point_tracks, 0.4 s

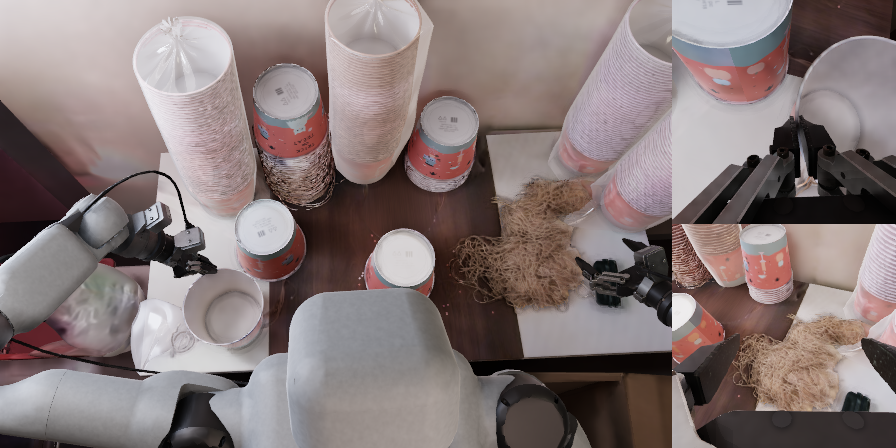R 487 46 1096, -32 -47 82, 92 -35 16, 100. L -260 96 1252, 48 34 81, 29 81 -51, 4. Camera 1333, -1 -37 -93
0: (648.0, 285.1, 0.997)
1: (571.2, 260.7, 1.086)
2: (626.9, 237.5, 1.105)
10: (173.4, 252.9, 1.155)
11: (214.2, 274.5, 1.246)
12: (212.1, 264.8, 1.259)

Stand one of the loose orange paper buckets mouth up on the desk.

10: (171.3, 250.4, 1.144)
11: (212.4, 271.6, 1.236)
12: (210.6, 263.5, 1.246)
